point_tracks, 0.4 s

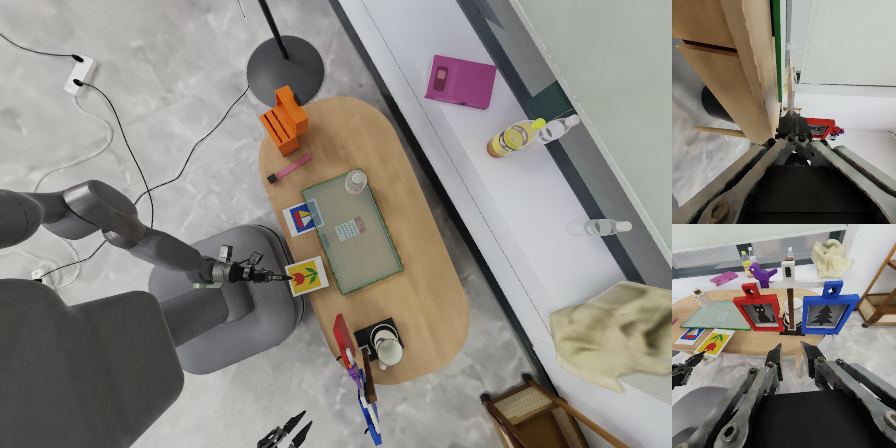R -78 499 598, 69 -41 60, 54 84 -6, 29. L -154 182 791, 100 9 3, 3 -7 -100, 3. Camera 841, 0 -6 -100
0: (264.1, 468.3, 0.526)
1: (300.2, 411.4, 0.599)
2: (310.5, 428.5, 0.596)
10: (254.5, 274.9, 0.788)
11: (289.8, 278.6, 0.780)
12: (290.8, 277.5, 0.803)

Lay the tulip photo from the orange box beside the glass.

0: (264.1, 468.3, 0.526)
1: (300.1, 411.1, 0.599)
2: (310.7, 428.7, 0.596)
10: (256.3, 277.6, 0.794)
11: (291.5, 280.8, 0.788)
12: (292.4, 279.8, 0.808)
